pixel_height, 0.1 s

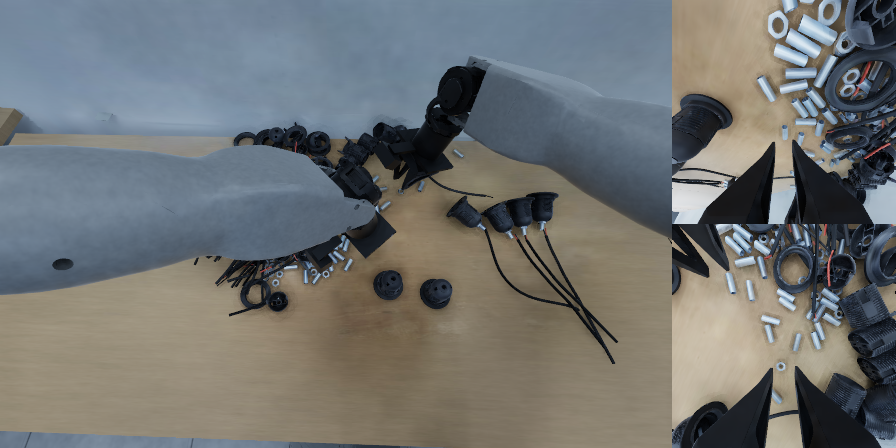R 132 530 344, -30 94 -15, -44 0 90, 26. L 54 535 224, 21 97 14, -62 2 79, 20. Base. Head 0 62. Camera 573, -1 91 42, 100 1 0

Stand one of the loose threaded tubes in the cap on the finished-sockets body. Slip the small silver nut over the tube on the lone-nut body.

R403180043500500500501 L367235037501500500501 B500500500 E500500
